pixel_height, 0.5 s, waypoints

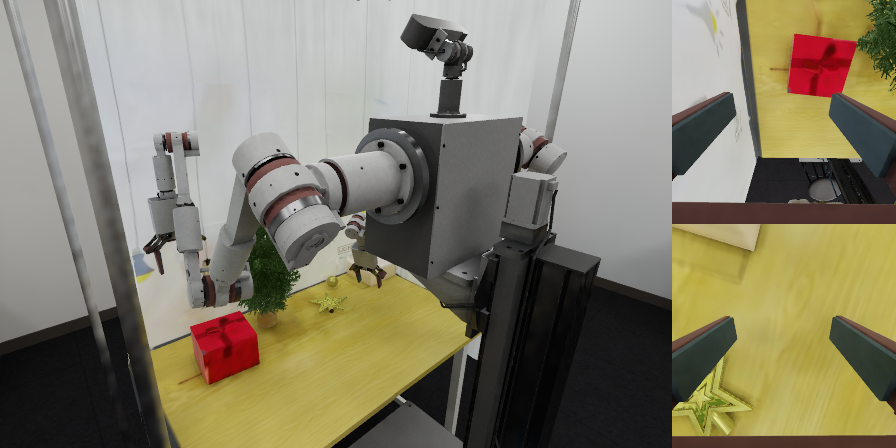R 130 698 1236, 18 94 28, 85 -1 -52, 78. L -399 425 832, 0 100 0, 77 0 64, 78. Camera 771, 0 34 94, 100 0 0

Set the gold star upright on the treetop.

R331293038467489518500 L179269347500500500500
